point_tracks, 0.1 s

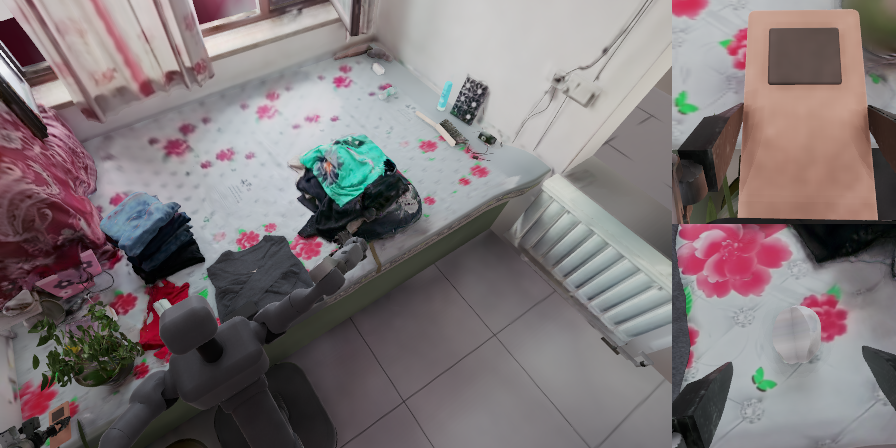R 6 148 1804, -27 15 95, 84 -44 31, 88. L -1057 763 1346, -20 11 97, 85 -48 22, 76. Camera 1701, 0 -58 -82
0: (343.9, 251.2, 1.690)
1: (328.1, 258.0, 1.788)
2: (345.9, 248.2, 1.821)
10: (39.4, 439.3, 1.229)
11: (71.8, 416.3, 1.357)
12: (46.0, 431.6, 1.335)

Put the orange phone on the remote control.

10: (51.6, 436.3, 1.213)
11: (83.8, 416.1, 1.338)
12: (62.6, 427.2, 1.325)
